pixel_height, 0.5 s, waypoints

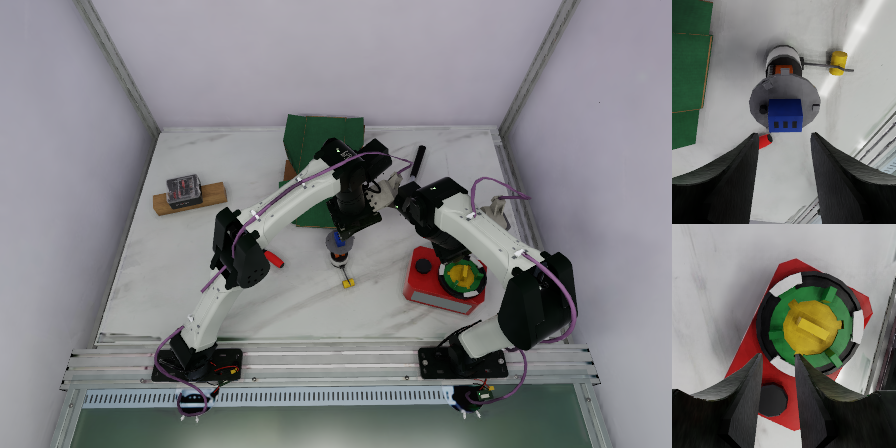R 281 798 403, 66 74 13, 19 1 -98, 28. L 21 798 465, 17 98 5, 33 -1 -94, 43. Camera 960, 0 86 51, 100 0 0

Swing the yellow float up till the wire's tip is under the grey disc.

R459251167501498495501 L343229163501500498500
